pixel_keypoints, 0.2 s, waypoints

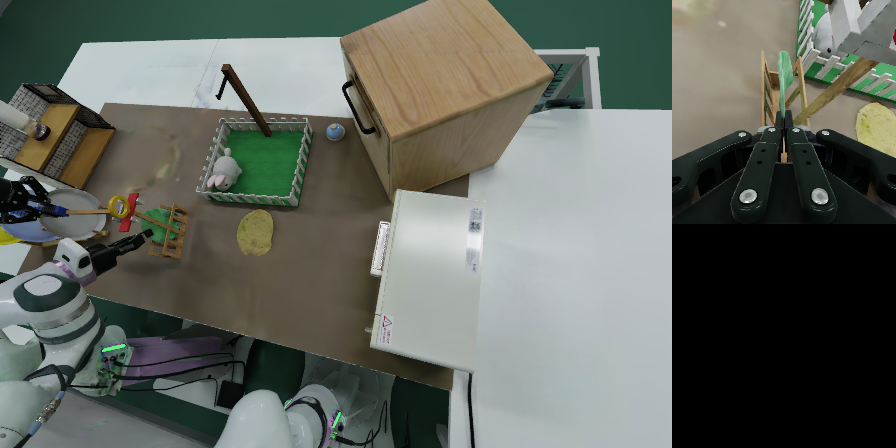R -562 29 819, 38 -45 81, 87 -10 -47, 4. L -794 -36 768, 16 33 93, -8 94 -32, 21. Camera 810, -18 -33 -93

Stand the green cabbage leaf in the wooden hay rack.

R271547498307516510319514486 L163453500217486505220476496
